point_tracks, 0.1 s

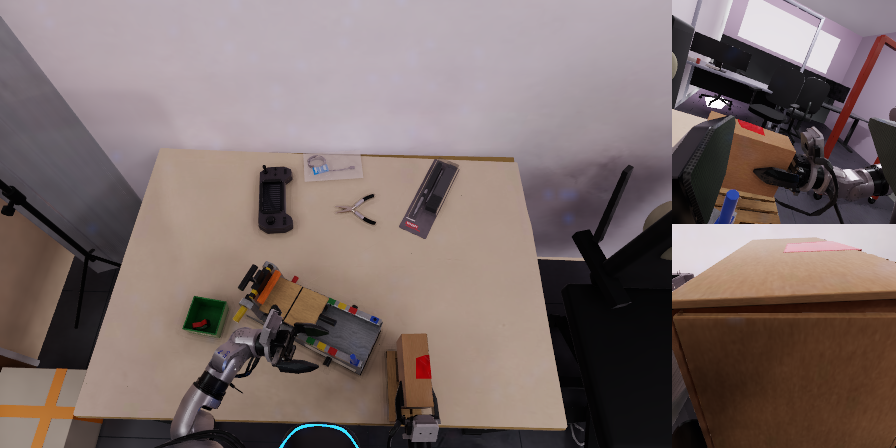R 175 362 950, -1 -89 45, 100 -1 0, 56. L -35 249 851, 95 -2 -32, -24 62 -75, 77. Camera 1099, -1 -48 -88
0: (419.8, 447.1, 0.896)
1: (397.5, 386.5, 0.950)
2: (431.8, 386.2, 0.949)
10: (264.9, 344.2, 0.890)
11: (311.5, 369.8, 0.815)
12: (324.8, 329.1, 0.888)

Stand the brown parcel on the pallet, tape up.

0: (414.9, 452.5, 0.894)
1: (394.6, 391.4, 0.950)
2: (425.7, 391.4, 0.950)
10: (264.9, 344.2, 0.890)
11: (311.4, 369.9, 0.815)
12: (324.9, 329.0, 0.888)
